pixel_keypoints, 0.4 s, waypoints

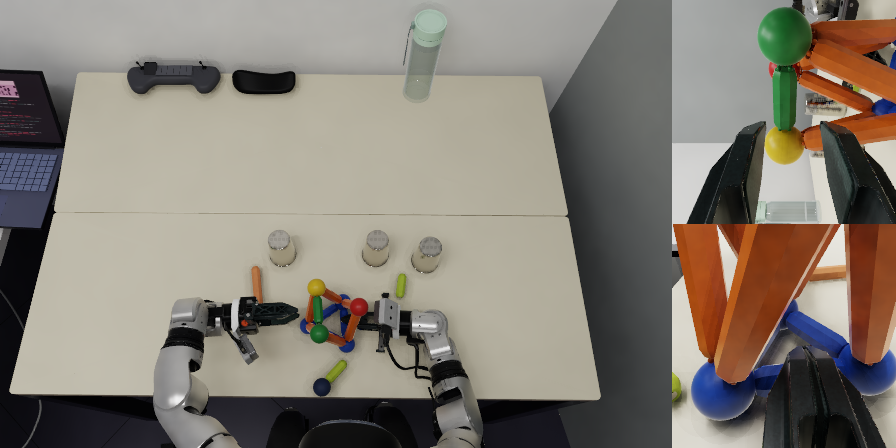R 21 188 1000, -98 -2 19, 9 -91 40, 0. L -79 160 917, 100 -5 3, 0 43 90, 31. Camera 1020, -1 -42 -91

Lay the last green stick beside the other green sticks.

R572650503511652503512638504 L391637498460637499457625493
